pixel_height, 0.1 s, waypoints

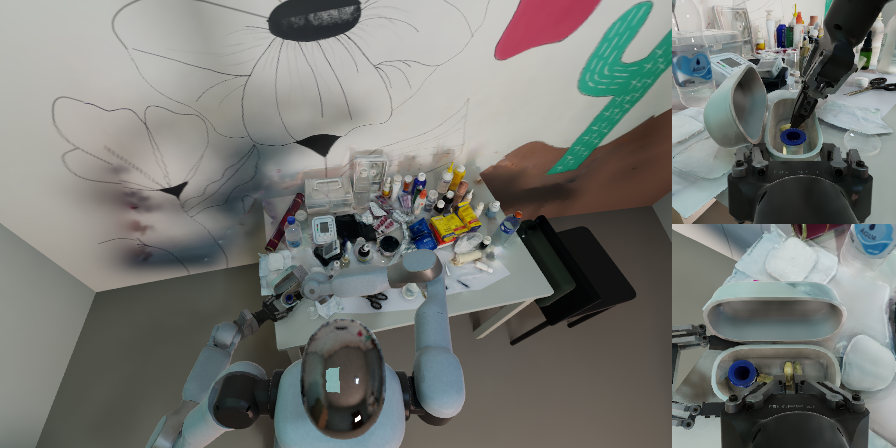R -125 1383 536, -25 92 30, 75 -1 66, 9. L -161 1386 507, 69 37 62, 67 0 -74, 61. Camera 1410, 1 85 53, 100 -1 0

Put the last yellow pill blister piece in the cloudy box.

R300293022499500500495 L291299024500499501485
